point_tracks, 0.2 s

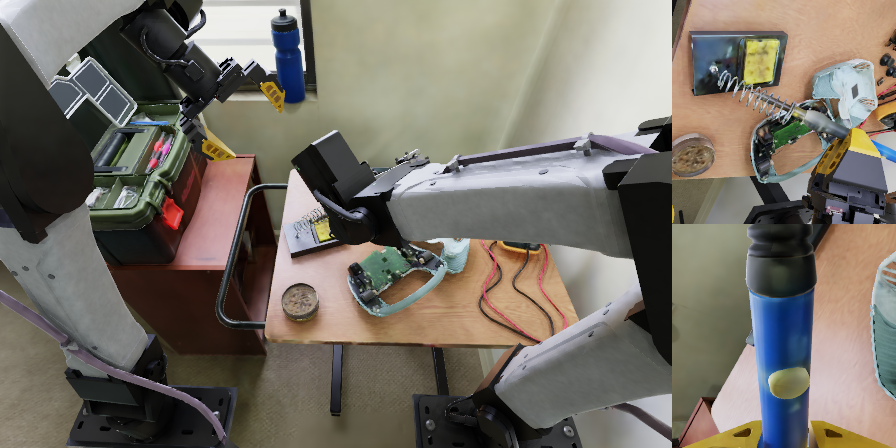R 58 -53 590, 21 -27 94, 51 85 13, 15. L -128 -144 540, 54 51 66, 74 -66 -9, 93. Camera 559, -2 -64 -77
0: (360.6, 208.4, 0.478)
1: (366.0, 182.7, 0.588)
2: (376.5, 200.8, 0.593)
10: (186.1, 64.4, 0.460)
11: (278.7, 102.7, 0.534)
12: (224.8, 154.4, 0.545)

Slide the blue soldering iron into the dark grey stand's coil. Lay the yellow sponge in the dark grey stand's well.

0: (354.6, 211.3, 0.482)
1: (363.3, 189.1, 0.594)
2: (369.4, 199.4, 0.596)
10: (186.2, 64.4, 0.460)
11: (278.9, 102.6, 0.534)
12: (224.6, 154.5, 0.545)
